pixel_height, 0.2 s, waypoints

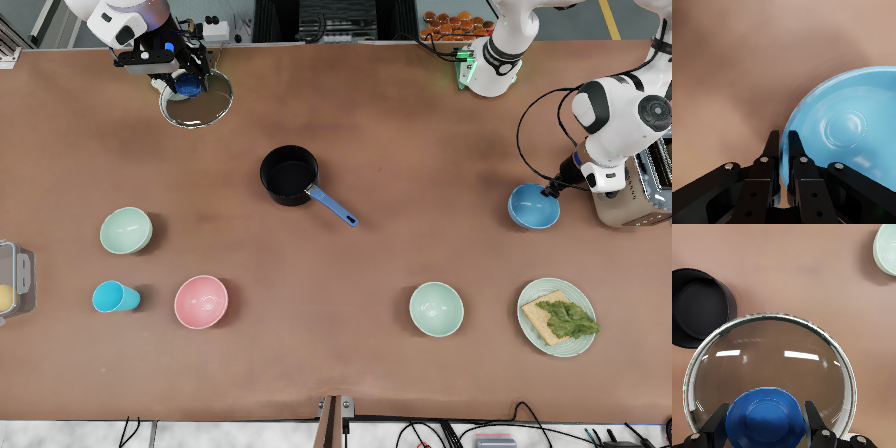R -336 607 531, 0 100 0, -100 0 -9, 63. L 588 880 392, 0 100 -1, -65 0 -76, 9. Camera 940, -1 95 32, 100 1 0

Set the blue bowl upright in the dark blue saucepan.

R190086333500500500459 L560180120501500500491
